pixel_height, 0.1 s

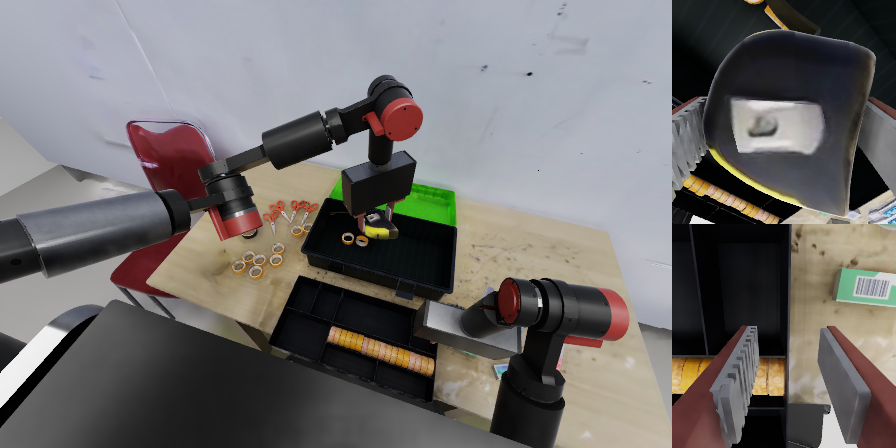R 207 577 158, 5 99 13, 95 0 -31, 29. L 84 493 403, 4 100 -3, 92 -3 40, 64. Base. Head 18 52. Camera 660, -1 78 62, 100 1 0

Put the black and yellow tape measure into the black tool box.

R443340083500500500499 L386225175502495504459 B500500500 E500499
